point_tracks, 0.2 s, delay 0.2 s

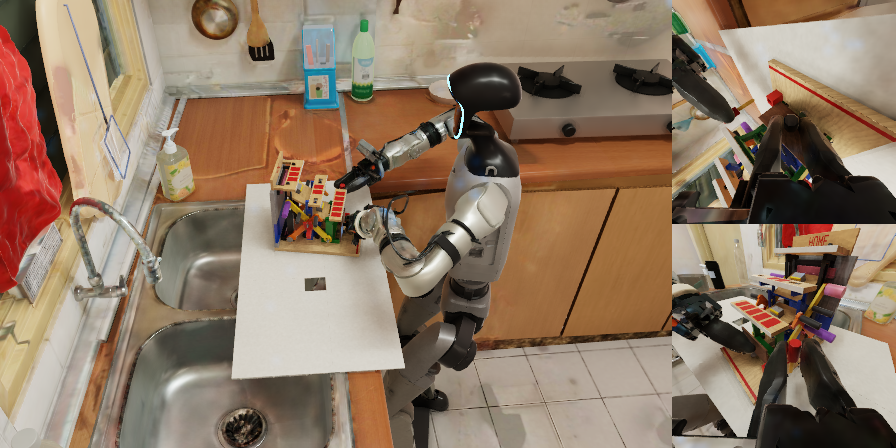R 19 -88 1401, -77 52 -36, -62 -50 61, 13. L 33 2 1359, -37 5 93, -10 99 -10, 15. Camera 919, 0 -77 -64
0: (380.4, 164.2, 1.444)
1: (348.1, 191.2, 1.391)
2: (339.7, 185.0, 1.411)
10: (371.6, 221.9, 1.248)
11: (349.1, 232.0, 1.358)
12: (350.5, 217.4, 1.361)

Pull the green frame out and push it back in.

0: (380.4, 164.3, 1.444)
1: (346.5, 190.0, 1.394)
2: (341.3, 186.2, 1.407)
10: (366.3, 221.3, 1.249)
11: (344.1, 228.5, 1.359)
12: (344.9, 220.2, 1.361)
